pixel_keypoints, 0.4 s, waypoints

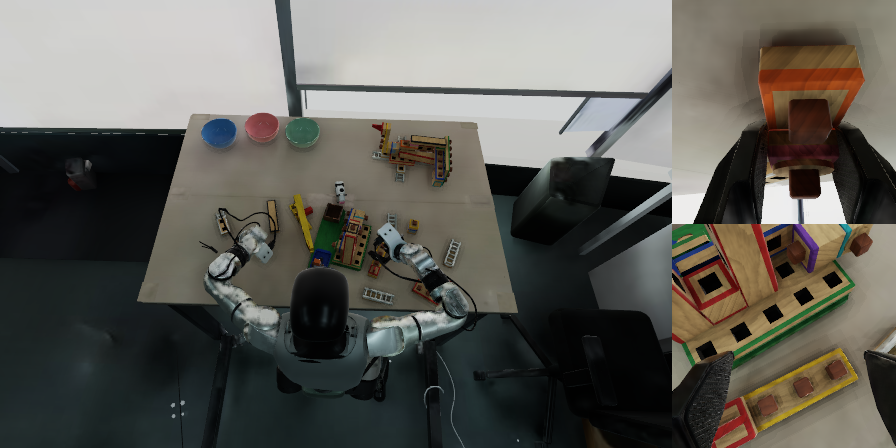R 135 70 1170, -50 -13 85, 73 -59 34, 74. L -315 71 1235, -45 18 87, -52 74 -43, 31. Camera 1139, 2 -48 -88

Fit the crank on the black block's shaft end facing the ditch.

R567544500531547499553518501 L414517476403528484407522473
